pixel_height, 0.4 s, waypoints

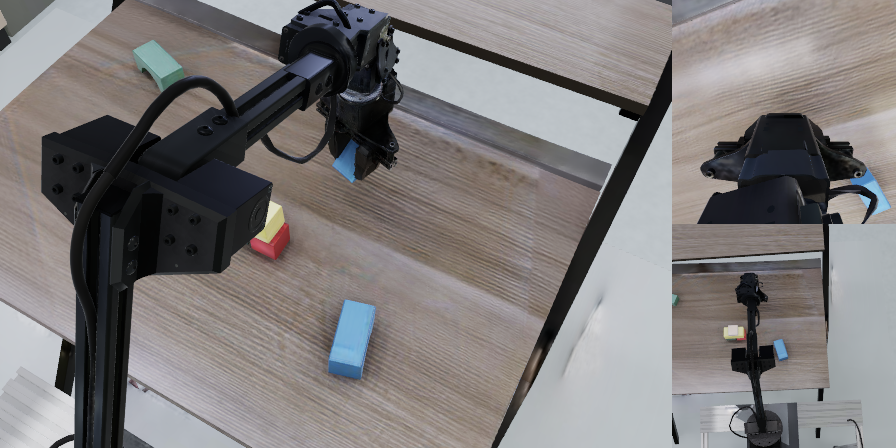R 18 528 415, 0 100 0, 68 1 -73, 29. Camera 592, 0 85 53, 100 0 0

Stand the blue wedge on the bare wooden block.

R299148107500480500493
